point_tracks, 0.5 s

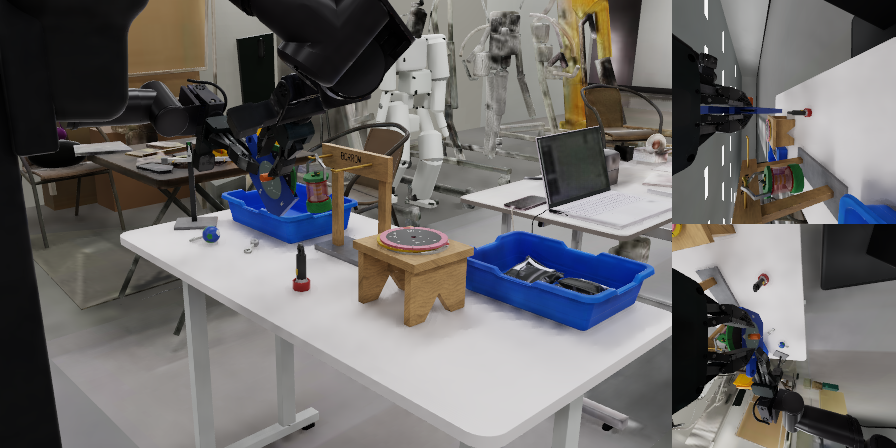R -128 -120 1309, -33 43 84, -45 -85 25, 41. L -164 -122 1415, 62 58 -52, 73 -20 65, 12. Camera 540, -1 -96 -30
0: (286.9, 128.4, 1.208)
1: (276.7, 175.4, 1.301)
2: (263.3, 149.3, 1.317)
10: (226.6, 136.2, 1.478)
11: (263.6, 164.6, 1.426)
12: (251.2, 166.9, 1.405)

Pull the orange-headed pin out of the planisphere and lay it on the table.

0: (284.1, 132.9, 1.220)
1: (274.5, 179.1, 1.313)
2: (261.1, 153.6, 1.329)
10: (226.5, 136.3, 1.478)
11: (261.2, 165.1, 1.422)
12: (253.5, 166.5, 1.409)
